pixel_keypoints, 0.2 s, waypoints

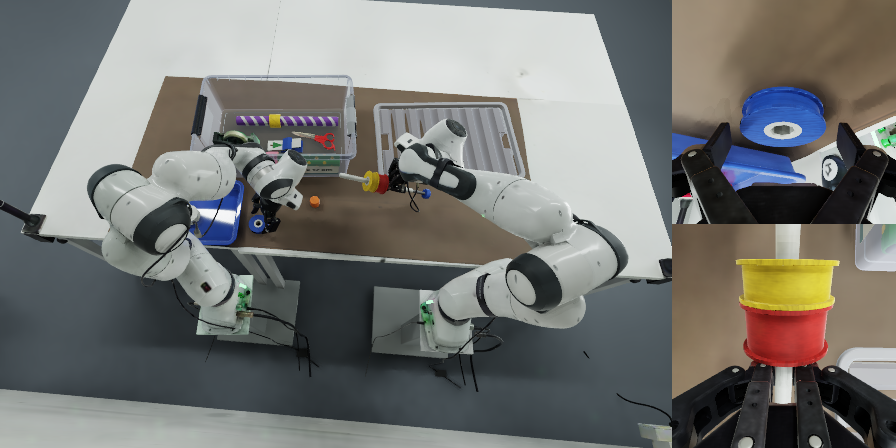R 178 -134 1188, -41 36 84, -4 -92 38, 16. L -284 -3 1249, -49 58 65, 50 80 -34, 88. Camera 1171, 1 -39 -92

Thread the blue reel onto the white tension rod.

R571417500551447503550439497 L435470503430520503417481505
